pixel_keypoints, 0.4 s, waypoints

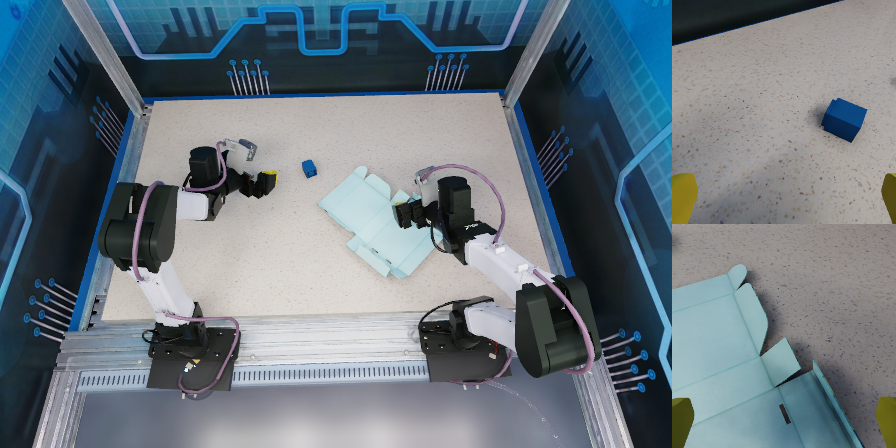R 200 -60 990, -28 -38 88, 92 -36 13, 93. L -201 -152 1056, 57 -45 69, 80 49 -34, 93. Camera 958, 0 -47 -88

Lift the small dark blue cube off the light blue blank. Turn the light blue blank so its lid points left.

R595516443548520447581486459 L410415539460430522441387529
